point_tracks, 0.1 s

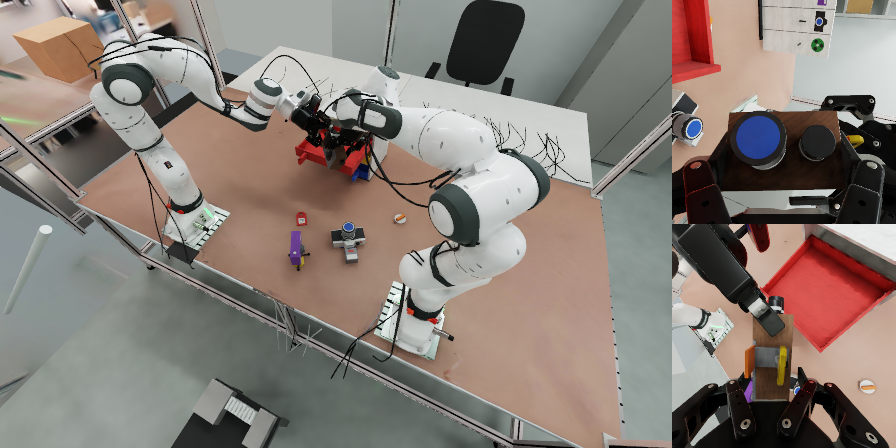R 3 -254 1049, -39 44 81, 89 -5 46, 77. L -14 -315 1084, 78 63 0, 37 -45 -81, 73. Camera 1069, 0 -59 -81
0: (351.2, 132.2, 0.952)
1: (325.0, 154.2, 1.026)
2: (348.3, 155.8, 1.071)
10: (307.9, 121.6, 1.084)
11: (336.9, 132.6, 1.046)
12: (328.2, 149.5, 1.122)

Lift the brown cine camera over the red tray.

0: (351.7, 133.1, 0.954)
1: (325.6, 155.2, 1.028)
2: (348.8, 156.7, 1.073)
10: (307.7, 121.5, 1.086)
11: (334.9, 136.2, 1.066)
12: (329.9, 145.8, 1.109)
